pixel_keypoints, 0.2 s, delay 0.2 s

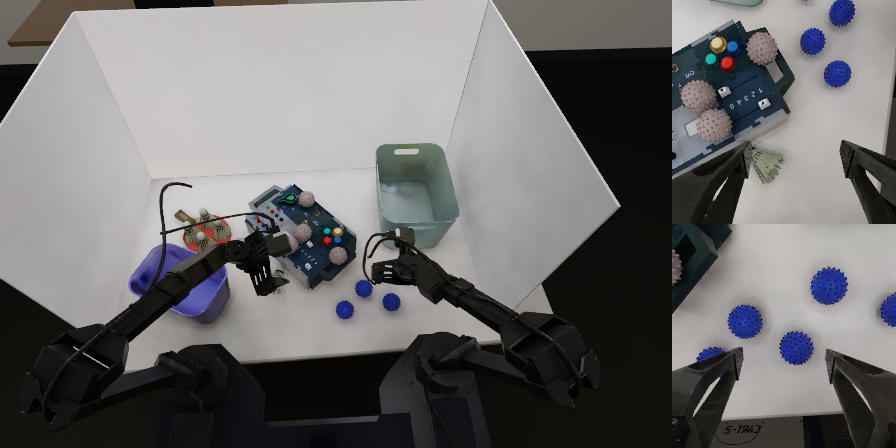R 157 146 975, -6 27 96, 100 6 5, 70. L -137 111 902, 51 24 82, 28 86 -43, 70. Camera 1054, 0 -55 -83

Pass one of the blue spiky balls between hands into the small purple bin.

R564576561542592553573609532 L410560504457591477454538468
